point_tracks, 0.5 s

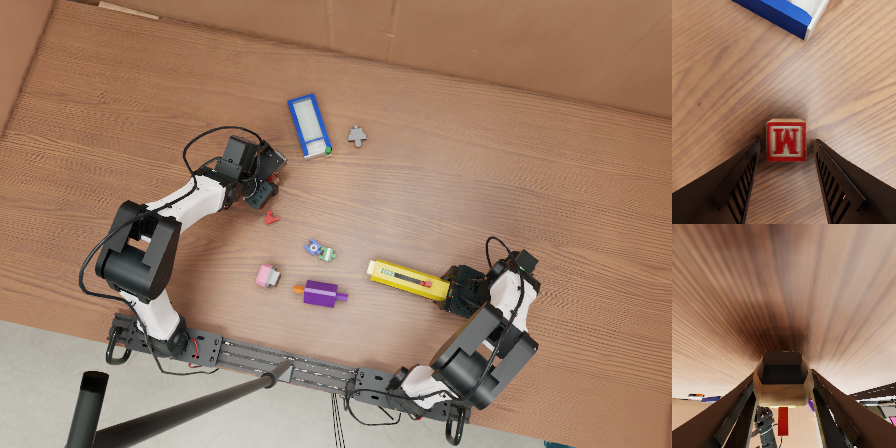R 234 147 1146, -45 6 89, -30 93 -22, 50. L -167 -93 1215, 29 -7 96, 73 66 -17, 54. Camera 1172, 0 -24 -97
0: (479.4, 293.5, 1.039)
1: (445.6, 275.4, 1.154)
2: (437.4, 305.6, 1.138)
10: (241.1, 184.5, 1.100)
11: (275.8, 194.7, 1.209)
12: (253.7, 174.3, 1.221)

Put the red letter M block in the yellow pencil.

0: (478.2, 293.5, 1.039)
1: (444.0, 277.1, 1.153)
2: (436.5, 304.1, 1.139)
10: (241.3, 183.8, 1.099)
11: (271.4, 189.6, 1.210)
12: (258.5, 177.7, 1.217)
